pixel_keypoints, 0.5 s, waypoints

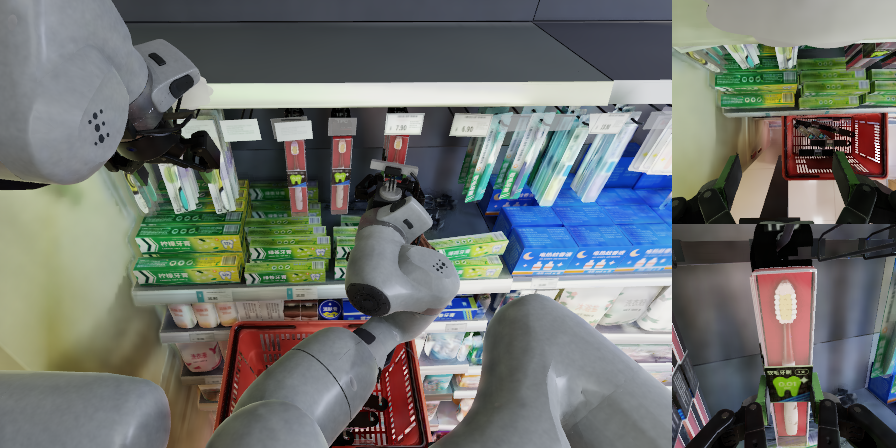R 124 -108 834, 22 -66 72, 98 17 -15, 40. L -241 -71 596, -4 34 94, 100 -3 5, 88. Camera 733, 1 -73 -68

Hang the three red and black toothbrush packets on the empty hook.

R550478503539422504577430500
